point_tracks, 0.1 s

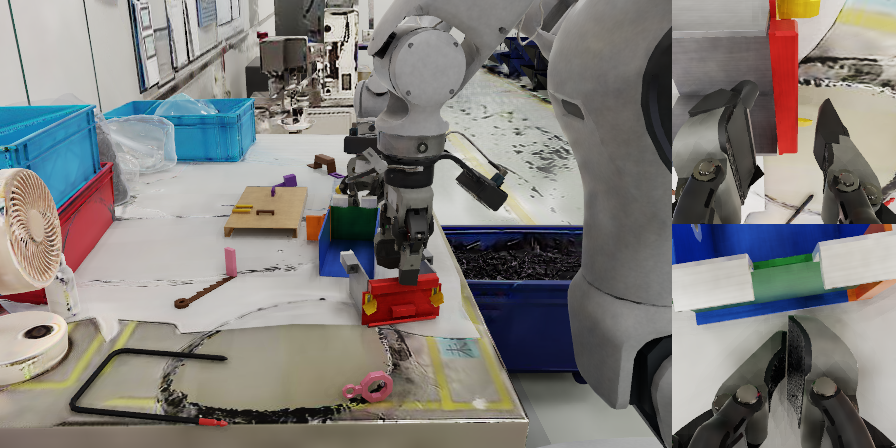R 38 -6 1001, -21 91 -36, -96 -11 27, 0. L 84 55 715, 0 92 39, 21 38 -90, 28. Camera 400, 0 -93 -38
0: (371.1, 159.5, 1.044)
1: (363.7, 221.3, 0.998)
2: (352.4, 220.0, 1.004)
10: (409.2, 175.8, 0.669)
11: (410.8, 278.4, 0.694)
12: (398.1, 260.8, 0.737)

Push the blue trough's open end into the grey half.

0: (371.0, 159.5, 1.044)
1: (363.7, 221.3, 0.998)
2: (352.4, 220.0, 1.004)
10: (409.3, 183.4, 0.673)
11: (411.4, 285.1, 0.698)
12: (398.5, 266.9, 0.742)
